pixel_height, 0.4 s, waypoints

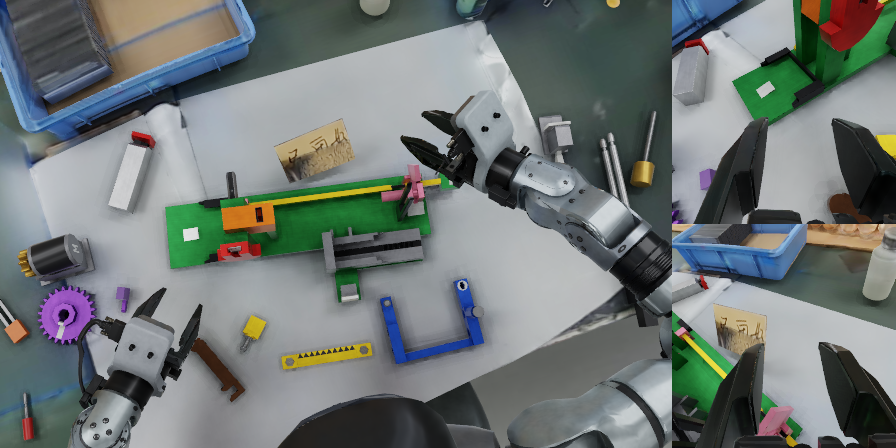R 98 688 234, -73 40 55, 65 17 74, 35. L -188 746 35, 32 49 81, 90 12 -42, 42. Camera 824, 0 98 18, 100 0 0

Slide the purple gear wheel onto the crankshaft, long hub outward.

R424131124500502499501 L156306070488502510501
